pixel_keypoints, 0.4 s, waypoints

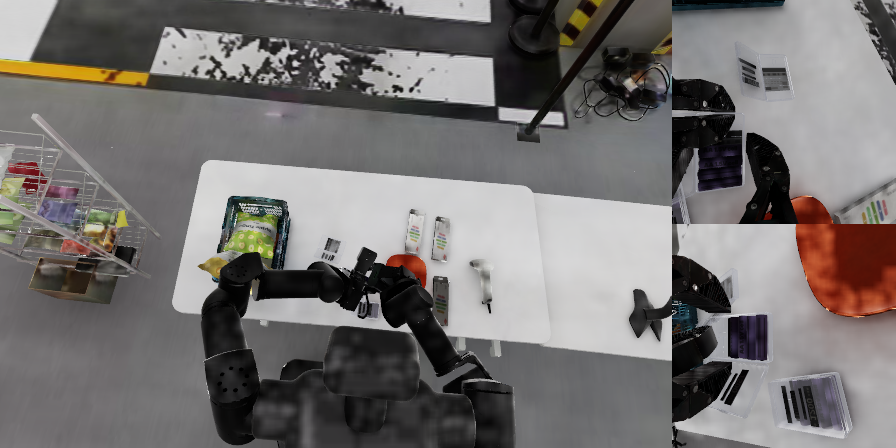R 66 180 1418, -57 7 82, -41 84 -35, 56. L 32 166 1420, -5 -12 99, 88 46 10, 2. Camera 1457, 1 -37 -93

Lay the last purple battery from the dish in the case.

R548583490528568490521594492 L512586500511574500507572500
